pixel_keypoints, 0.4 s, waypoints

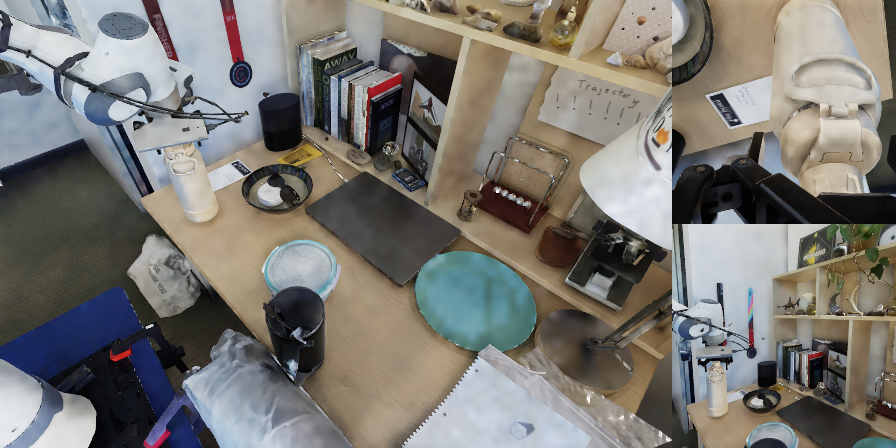R -375 -183 886, -14 37 92, -94 26 -24, 88. Camera 744, 0 -69 -72

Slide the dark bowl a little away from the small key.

R329315433369364440320375443
